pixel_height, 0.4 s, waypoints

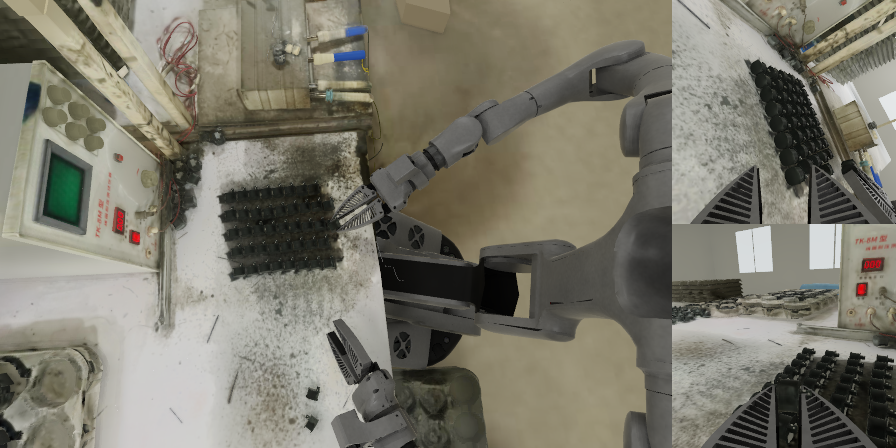R 8 801 200, -82 22 -53, -54 4 84, 18. L 2 797 -36, -47 37 80, 27 -80 53, 42. Camera 885, 0 97 24, 100 0 0

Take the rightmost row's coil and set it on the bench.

R341254111489476522486 L340296108546521468501
